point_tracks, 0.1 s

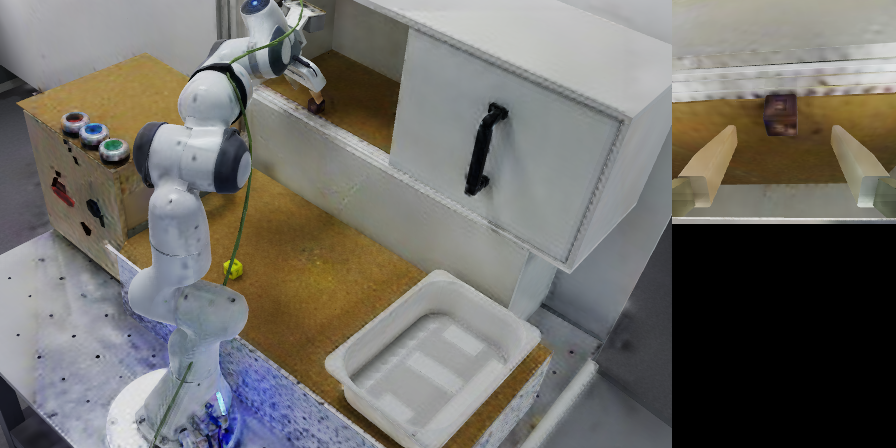R -74 -339 1900, 31 43 85, -70 -50 51, 79. Camera 1287, 7 -76 -65
0: (290.5, 63.1, 1.798)
1: (320.4, 100.0, 1.875)
2: (294.3, 84.1, 1.925)

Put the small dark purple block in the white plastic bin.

0: (293.5, 63.7, 1.801)
1: (323.6, 100.5, 1.877)
2: (297.2, 84.9, 1.928)
